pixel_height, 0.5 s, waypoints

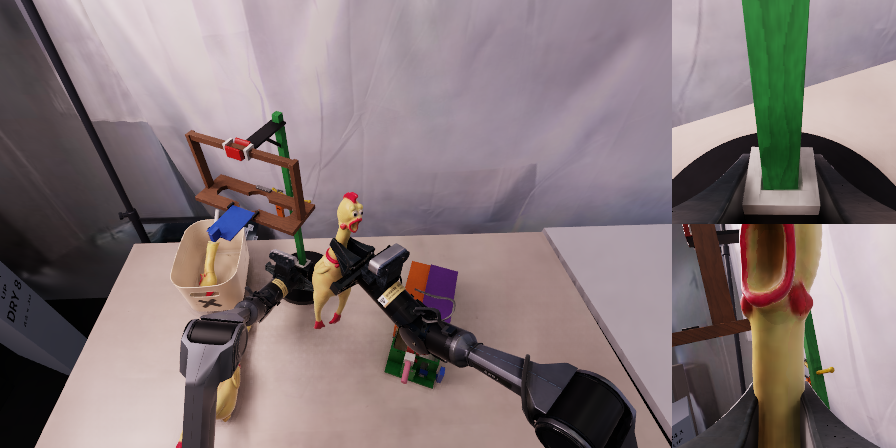R 0 523 461, -65 -25 72, 70 18 69, 18. L -110 827 645, 45 32 84, 88 0 -47, 34. Camera 894, -1 71 70, 100 2 0

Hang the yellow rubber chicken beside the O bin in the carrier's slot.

R341243371500500500482 L302262069500487500466
